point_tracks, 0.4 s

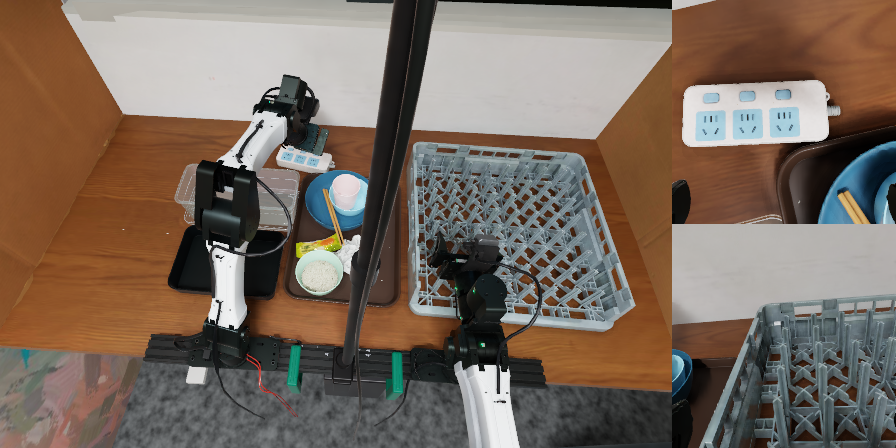R 279 34 835, 4 -81 59, 99 10 7, 93. L -82 -223 1003, 18 -1 98, 94 29 -17, 91. Camera 903, 1 -53 -85
0: (470.0, 287.9, 0.764)
1: (436.0, 236.9, 0.831)
2: (484.9, 241.6, 0.839)
10: (292.3, 130.3, 0.885)
11: (324.8, 146.2, 0.993)
12: (286.3, 135.9, 1.012)

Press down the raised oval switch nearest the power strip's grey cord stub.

0: (470.0, 287.9, 0.764)
1: (436.0, 236.8, 0.831)
2: (484.9, 241.6, 0.839)
10: (289.2, 130.2, 0.875)
11: (322.5, 145.7, 0.984)
12: (283.1, 135.1, 1.002)
